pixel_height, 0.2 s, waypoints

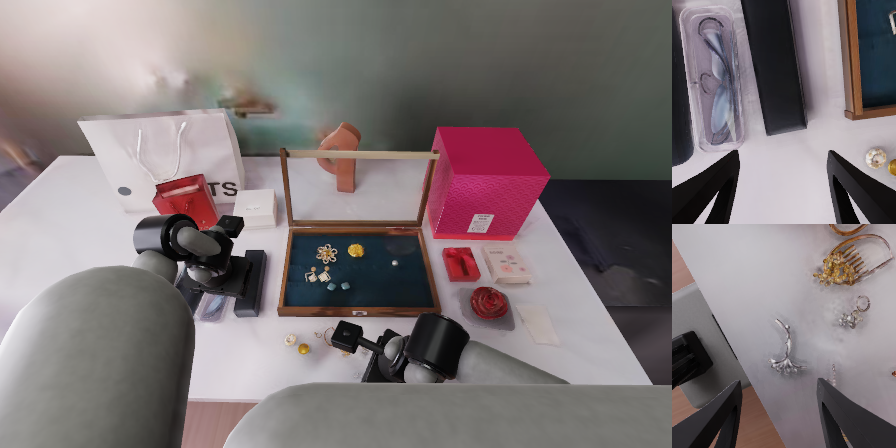R 72 631 222, -24 97 10, 42 1 91, 48. L -205 554 370, 5 95 31, 99 0 -15, 56. Base. Camera 677, 0 72 70, 100 0 0

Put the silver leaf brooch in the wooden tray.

R377379035498499495495 L233286123500500500499 B500500500
